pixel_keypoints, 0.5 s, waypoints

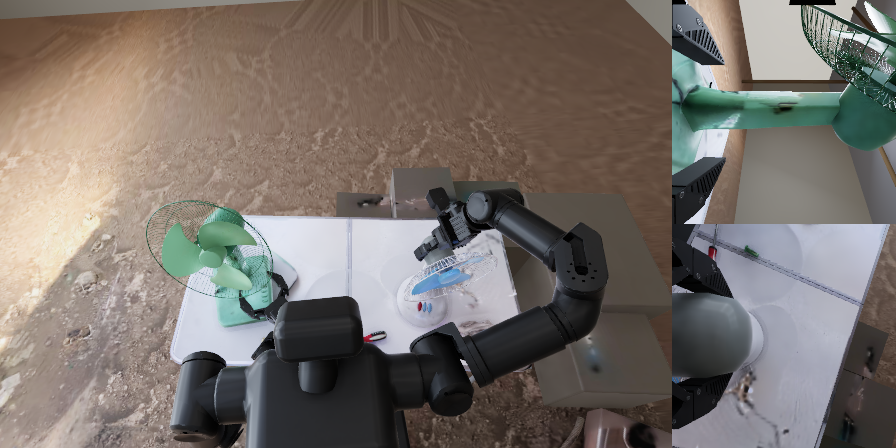R 297 93 1189, -11 42 90, 94 -25 23, 85. L -289 189 1299, -68 -65 34, 73 -57 37, 108. Camera 1304, -2 -56 -83

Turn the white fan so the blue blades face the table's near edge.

R611521498589541509609542491 L437621500429567499401600502
